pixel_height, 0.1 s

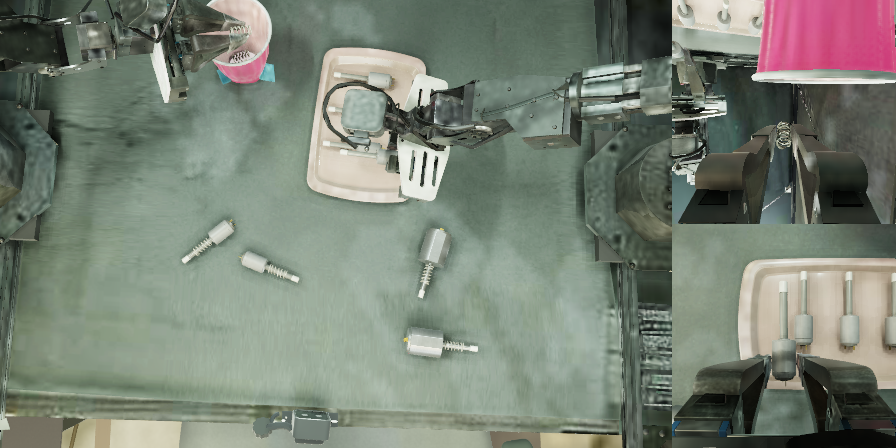R 77 862 254, -35 93 5, 13 0 99, 21. L -118 768 386, 93 28 25, -26 0 97, 10. Camera 930, 0 98 19, 100 0 0

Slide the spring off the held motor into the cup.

R393165046499500498488 L232023155499495503490
